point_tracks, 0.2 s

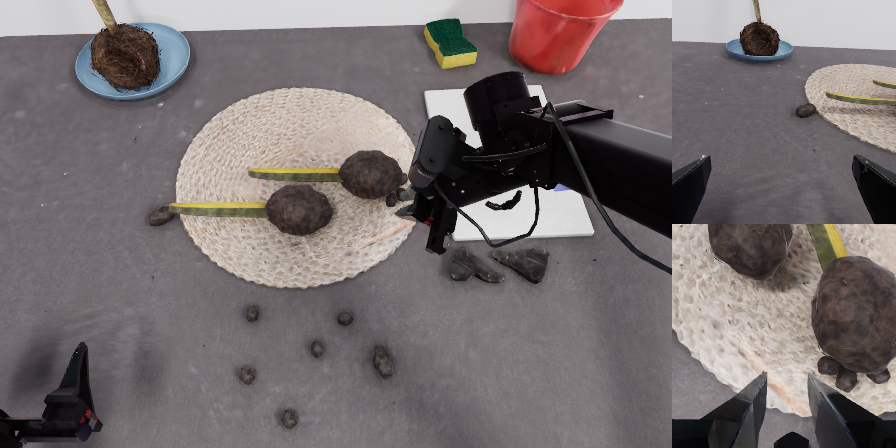R 93 -25 652, -56 24 79, 29 -84 46, 26. L -303 133 495, 2 -69 72, 100 -2 -5, 92. Camera 602, 0 -54 -84
0: (477.6, 176.6, 0.557)
1: (402.0, 219.6, 0.642)
2: (409.7, 191.2, 0.663)
10: (-31.9, 484.5, 0.408)
11: (89.0, 356.0, 0.492)
12: (-18.1, 356.8, 0.498)

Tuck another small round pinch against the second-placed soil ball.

0: (454.3, 219.3, 0.522)
1: (380.6, 251.6, 0.615)
2: (400.5, 221.3, 0.638)
10: (-32.0, 484.5, 0.408)
11: (88.9, 355.9, 0.492)
12: (-18.2, 356.8, 0.498)
